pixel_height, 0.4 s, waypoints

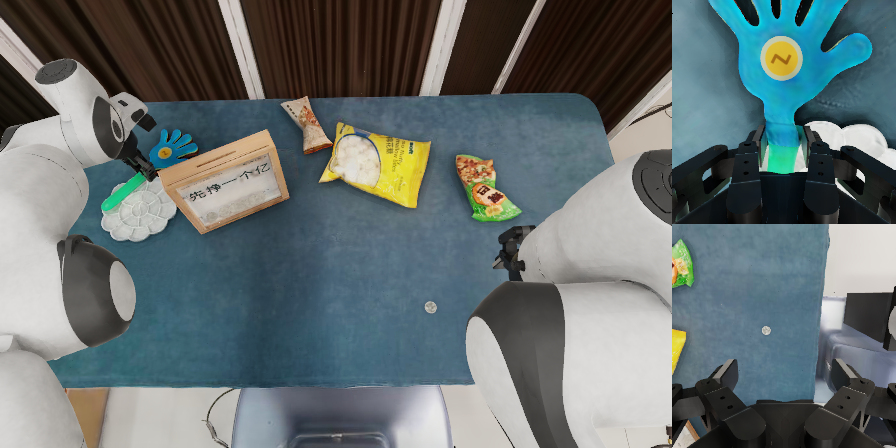R 216 562 131, 1 100 3, 5 3 -100, 85. L -480 860 511, 0 100 0, 82 0 -58, 31. Camera 892, -2 92 39, 100 2 0

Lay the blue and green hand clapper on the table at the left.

L142169040500500500469
